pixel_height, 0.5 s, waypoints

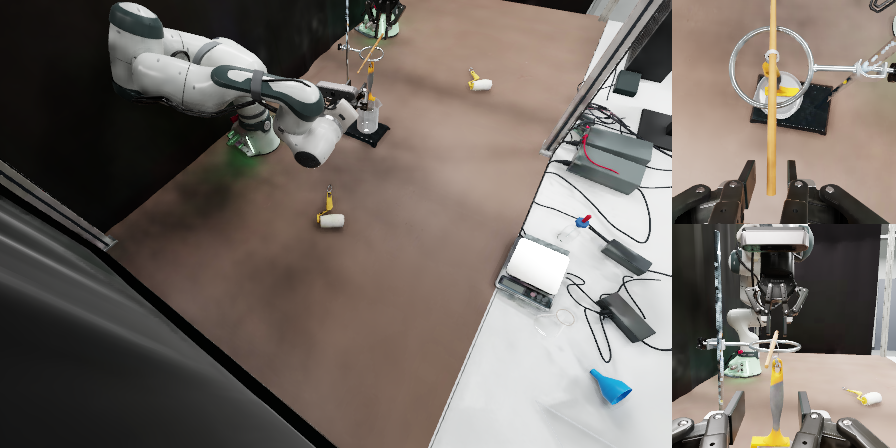R 32 573 894, 41 0 91, 91 1 -41, 48. L 126 528 1121, -11 97 -23, -92 -1 40, 30. Camera 868, -5 84 54, 100 6 0

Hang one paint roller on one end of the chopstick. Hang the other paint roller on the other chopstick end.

R355090293486498506501 L385023362500489500508
